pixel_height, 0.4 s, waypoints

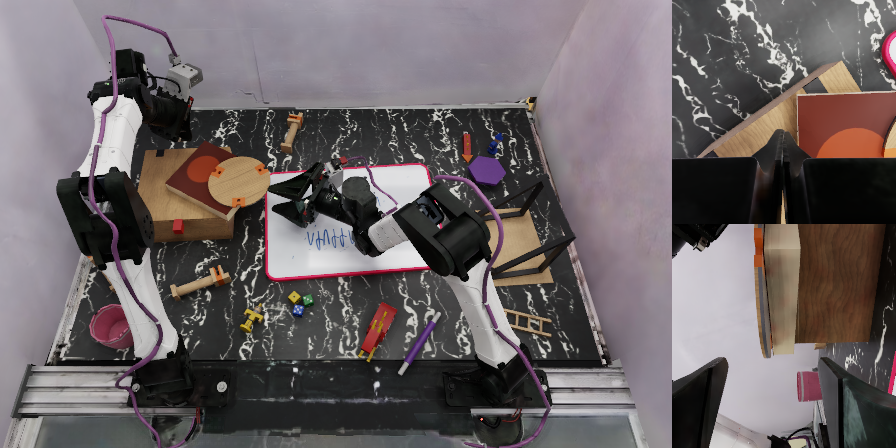R -123 813 548, -90 2 44, 1 100 -2, 69. L -328 768 687, 33 77 55, 86 0 -52, 0. Camera 930, 1 86 51, 100 -1 0

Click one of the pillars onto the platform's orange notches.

R263190124501500501500 L188134162
